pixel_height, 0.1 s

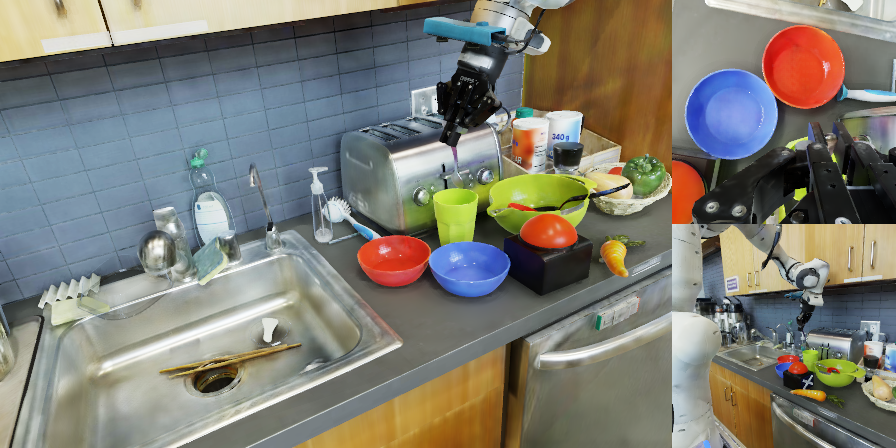R 175 233 784, -42 90 -10, -52 -15 84, 13. Camera 481, -5 43 90, 99 12 0

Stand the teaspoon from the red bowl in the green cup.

R448136245497504504487
